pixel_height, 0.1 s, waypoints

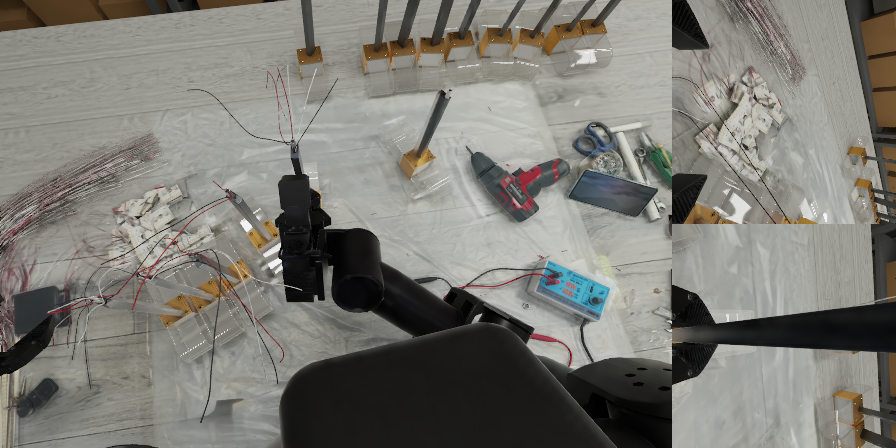R -64 712 267, -3 67 74, 100 0 4, 13. L -526 640 43, 30 59 75, 93 1 -38, 103. Camera 838, 0 96 28, 100 0 0

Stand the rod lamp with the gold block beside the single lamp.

R305194131500501501487
